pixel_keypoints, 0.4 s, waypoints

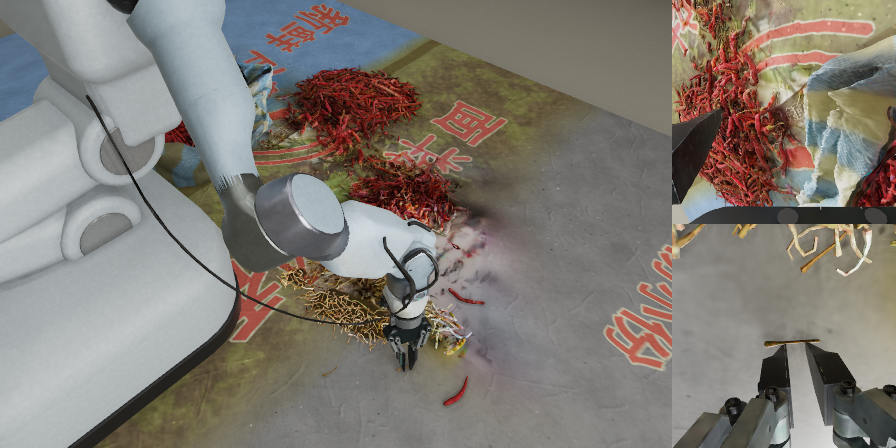R 143 288 1083, 7 84 53, 96 -21 20, 14. L -277 -353 1440, 58 57 58, -81 50 32, 101. Camera 990, 0 -70 -72

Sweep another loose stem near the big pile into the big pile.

R566632513557700515574693516 L366255500381325501416283499
